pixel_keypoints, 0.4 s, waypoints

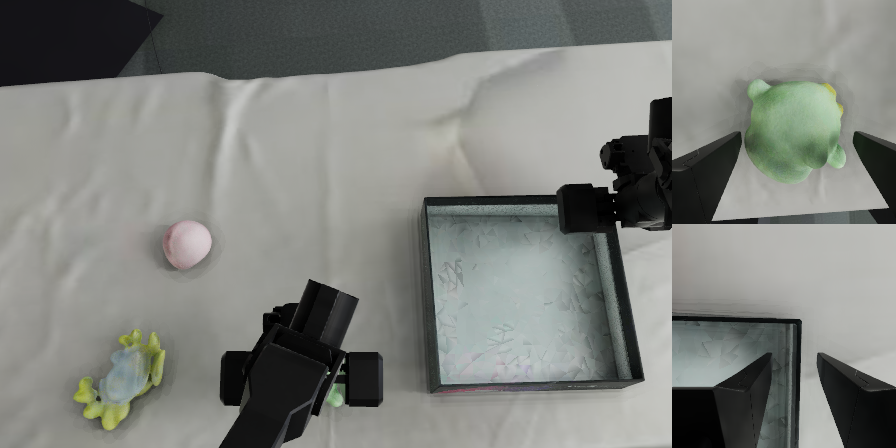R 375 -9 948, -1 16 99, 100 -4 2, 33. L -39 194 877, 0 18 98, 100 1 -1, 86. Camera 944, 0 -37 -93

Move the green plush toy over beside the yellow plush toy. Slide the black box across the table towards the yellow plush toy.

R813465500757491500789490499 L465733522509729519431727519
